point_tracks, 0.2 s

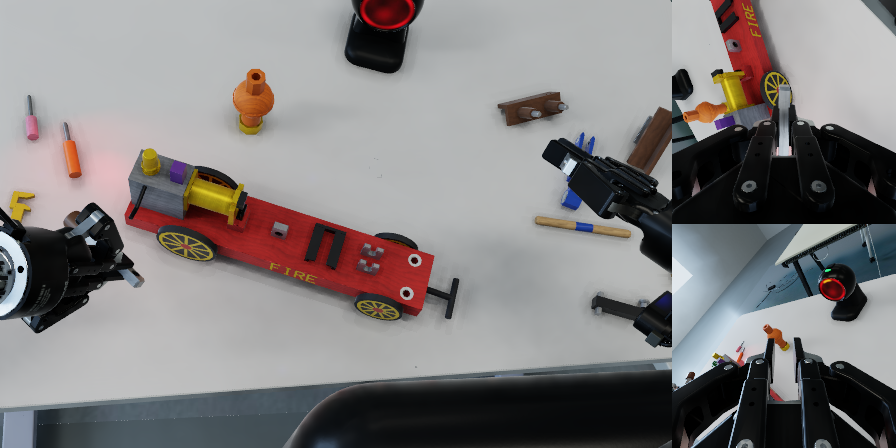R 225 -71 779, -70 -57 42, 59 -13 80, 19. L -215 41 762, 33 1 94, -58 79 19, 10. Camera 883, 16 -42 -89
0: (667.3, 221.8, 0.728)
1: (554.2, 154.7, 0.763)
2: (568.2, 152.4, 0.794)
10: (30.2, 271.2, 0.649)
11: (108.4, 278.0, 0.765)
12: (124.7, 253.9, 0.759)

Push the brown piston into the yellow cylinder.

0: (653.6, 239.3, 0.727)
1: (539.7, 171.4, 0.747)
2: (544.5, 175.8, 0.785)
10: (64.6, 273.3, 0.652)
11: (153.8, 264.8, 0.762)
12: (163.3, 249.2, 0.755)
